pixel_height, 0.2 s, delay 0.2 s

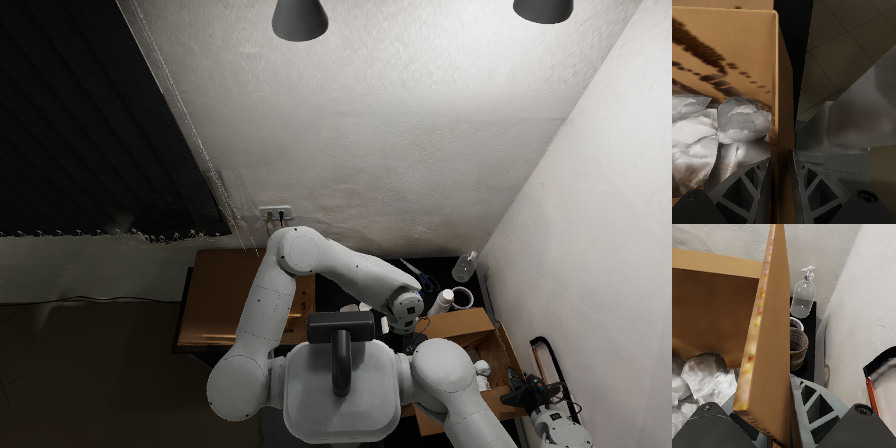R 461 1107 224, -8 61 79, 98 -11 18, 6. L 154 1120 228, 3 88 -48, -98 -6 -18, 11. Camera 1421, -2 84 54, 100 3 0

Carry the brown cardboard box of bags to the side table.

R511368315499500500494 L400367301500500500494
